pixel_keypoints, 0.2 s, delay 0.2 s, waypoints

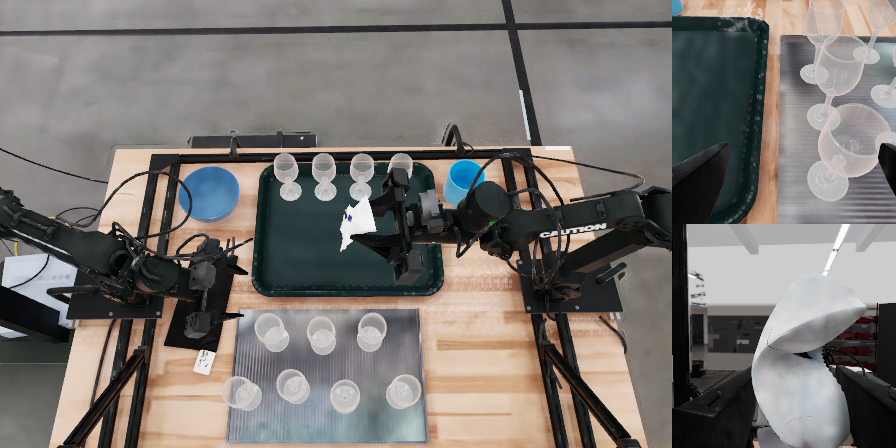R 30 0 698, -97 -3 -26, -8 -90 42, 40. L -185 134 886, 83 25 50, -1 90 -43, 80. Camera 1047, -1 -42 -91

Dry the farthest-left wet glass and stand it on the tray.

R591502498522524502518476498 L330649505387709503397632502
